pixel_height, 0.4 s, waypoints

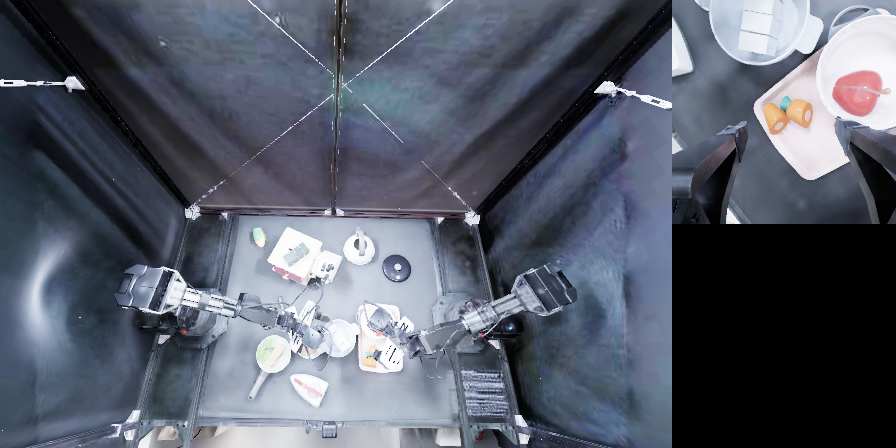R 157 992 75, -41 91 6, 59 21 78, 67. L -4 1024 118, 74 67 -10, 39 -29 88, 50. Camera 1132, 2 90 44, 100 -3 0

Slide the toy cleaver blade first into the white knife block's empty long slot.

R357306196498524488500 L303314088531526538499
